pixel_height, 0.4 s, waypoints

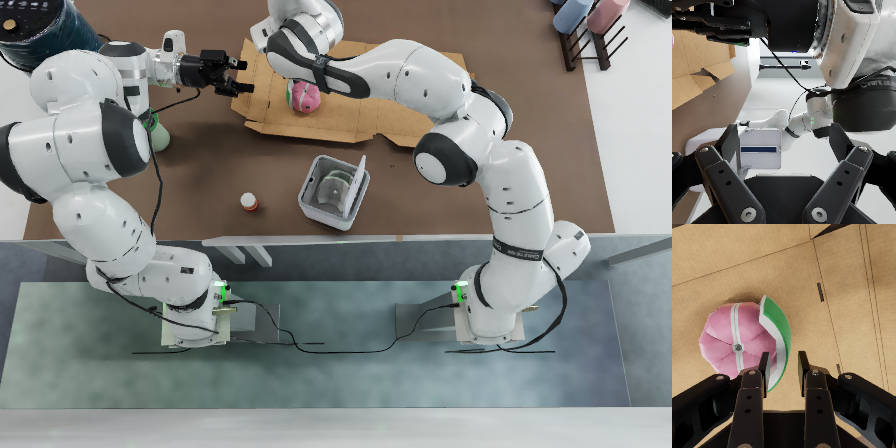R -127 1026 720, -9 100 3, -91 -9 40, 28. L -207 894 621, 99 0 -13, 0 -100 0, 88. Camera 1131, 0 96 27, 100 0 0

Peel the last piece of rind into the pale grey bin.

R291083080500495499505 L251078237500500500501
